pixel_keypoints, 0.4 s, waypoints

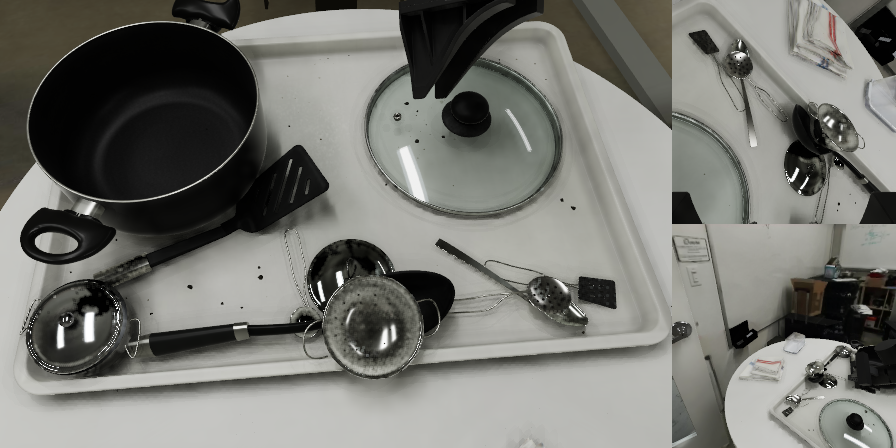R 92 -135 505, 6 98 20, -65 19 -74, 39. Camera 539, -1 -45 -89

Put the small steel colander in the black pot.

R538173454553372463552376442
